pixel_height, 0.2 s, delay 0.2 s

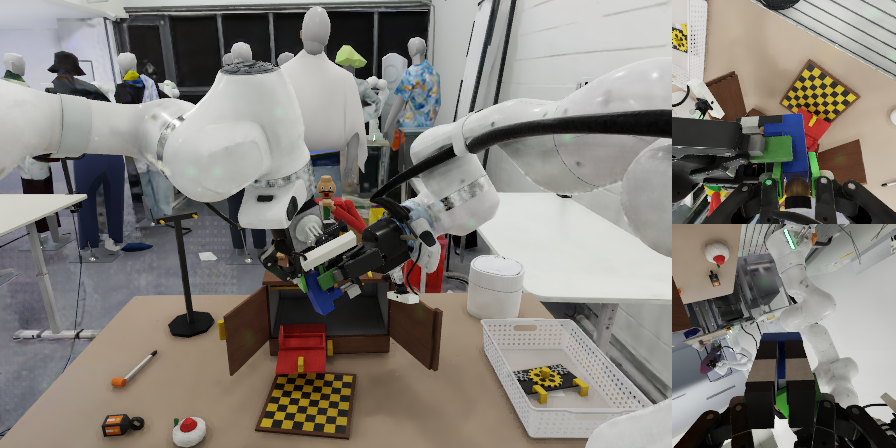R -33 318 635, -83 30 -47, 38 -31 -87, 53. L -44 312 629, 16 94 31, -84 29 -46, 25. Camera 623, 0 33 94, 100 1 0

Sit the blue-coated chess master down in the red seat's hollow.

R321278307500500500502 L311278312500500500475
